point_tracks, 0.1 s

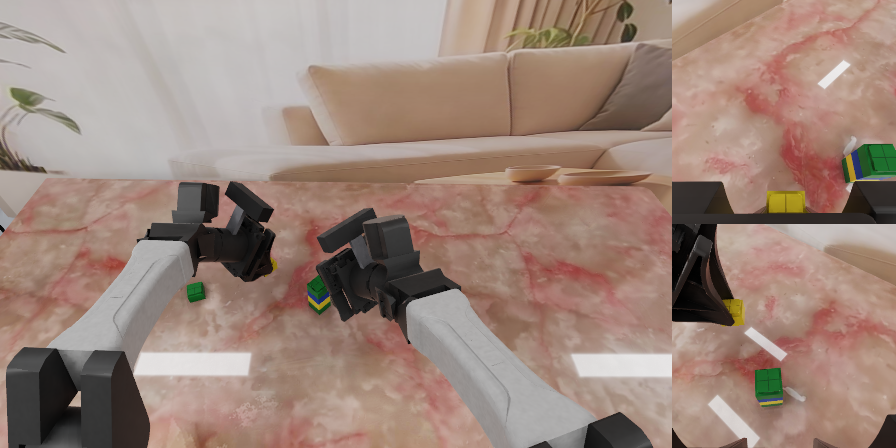R 21 123 699, -47 1 88, 78 -47 41, 56. L -144 81 771, 54 7 84, 70 51 -50, 28. Camera 709, 0 -68 -73
0: (387.7, 306.0, 0.593)
1: (331.2, 305.9, 0.683)
2: (364.3, 282.5, 0.715)
10: (212.4, 267.1, 0.670)
11: (269.6, 272.7, 0.759)
12: (254.7, 258.8, 0.783)

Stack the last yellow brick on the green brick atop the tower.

0: (430.4, 340.1, 0.548)
1: (373.3, 320.9, 0.653)
2: (414.3, 306.1, 0.672)
10: (222.4, 271.3, 0.598)
11: (284.2, 275.8, 0.686)
12: (271.9, 262.9, 0.705)
